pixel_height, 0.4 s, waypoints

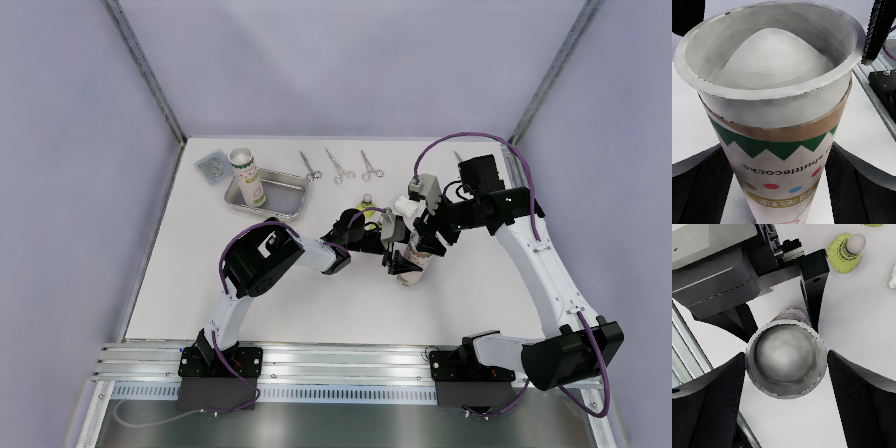R 198 730 411, -59 76 27, 46 4 89, 65. L 203 826 408, 99 -2 -16, -16 2 -99, 65. Camera 963, -1 86 52, 100 1 0

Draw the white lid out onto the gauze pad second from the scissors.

R425230260506500505489 L417257128496500504486
